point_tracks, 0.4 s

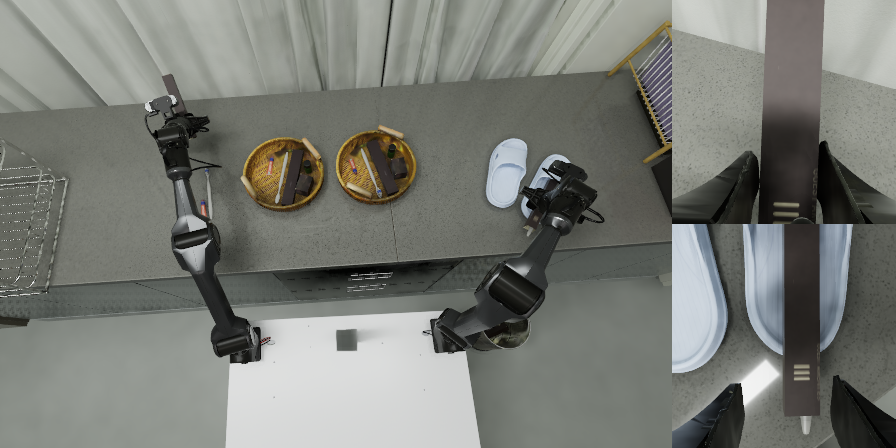R 544 -42 958, 23 8 97, 83 51 -23, 43. L -443 -300 1063, -23 -46 86, 94 -33 7, 27. Camera 1017, -3 -33 -94
0: (559.1, 201.7, 0.841)
1: (530.8, 202.0, 0.965)
2: (553.9, 214.0, 0.950)
10: (178.9, 131.3, 0.960)
11: (192.6, 119.0, 1.065)
12: (176.9, 124.0, 1.061)

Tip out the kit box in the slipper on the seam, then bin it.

0: (561.3, 207.6, 0.849)
1: (531.9, 208.3, 0.973)
2: (554.4, 221.1, 0.958)
10: (178.9, 131.3, 0.960)
11: (192.1, 119.0, 1.064)
12: (177.1, 123.8, 1.061)
